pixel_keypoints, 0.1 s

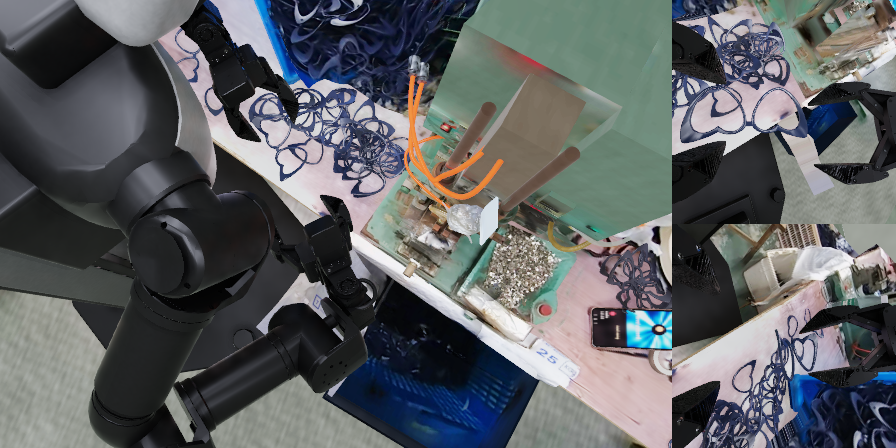R -74 -34 1107, -39 -62 68, 90 -41 14, 92. L -108 -168 1098, 37 55 75, -88 47 9, 64. Camera 1204, 0 -19 -98

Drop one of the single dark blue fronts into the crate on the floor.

R478467487424414477482374470 L408287500423373499457346500
